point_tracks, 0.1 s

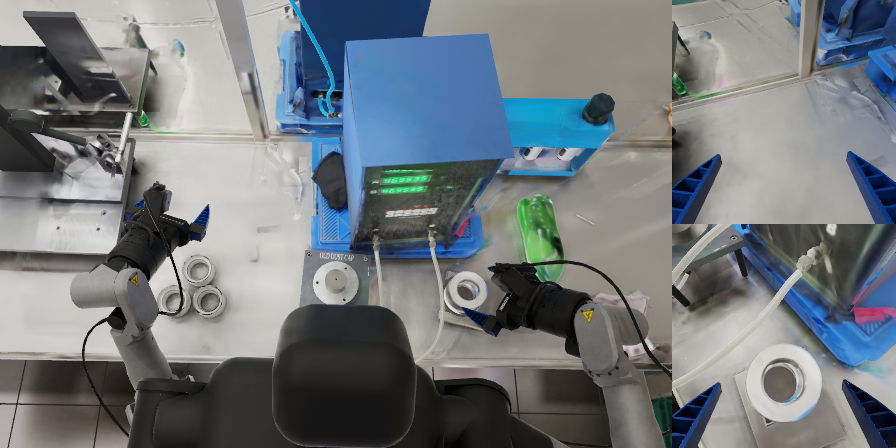R 307 141 1153, -54 -12 83, 59 -76 28, 102. L -329 -43 1174, 24 -57 79, 96 27 -9, 102. Camera 1268, 0 -34 -94
0: (529.1, 304.5, 1.054)
1: (466.4, 314.3, 1.136)
2: (496.2, 268.4, 1.170)
10: (154.8, 236.9, 1.080)
11: (209.3, 211.7, 1.168)
12: (156.3, 196.4, 1.180)

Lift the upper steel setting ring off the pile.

0: (526.1, 304.5, 1.064)
1: (464.2, 314.3, 1.147)
2: (493.7, 268.7, 1.181)
